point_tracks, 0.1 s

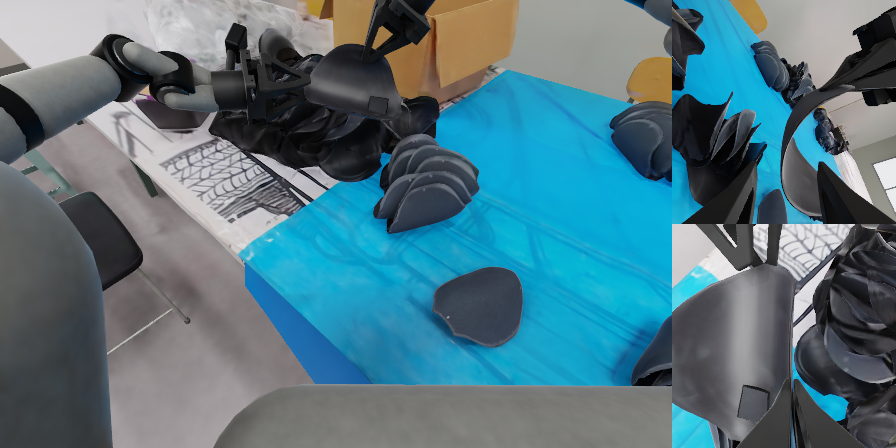R 52 -266 523, -56 52 65, 1 -77 63, 2. L -56 -220 536, 96 -15 26, 21 -27 -94, 38. Base. Camera 483, 0 -69 -72
0: (424.6, -20.6, 0.446)
1: (369.4, 58.5, 0.516)
2: (368.7, 52.3, 0.530)
10: (224.2, 91.2, 0.505)
11: (303.7, 75.6, 0.509)
12: (299.6, 99.0, 0.563)
base: (0.000, 0.000, 0.000)

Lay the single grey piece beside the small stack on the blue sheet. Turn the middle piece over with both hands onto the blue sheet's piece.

0: (424.8, -20.6, 0.446)
1: (369.5, 58.2, 0.517)
2: (368.8, 52.5, 0.530)
10: (226.8, 91.0, 0.506)
11: (306.1, 75.5, 0.511)
12: (301.8, 98.7, 0.564)
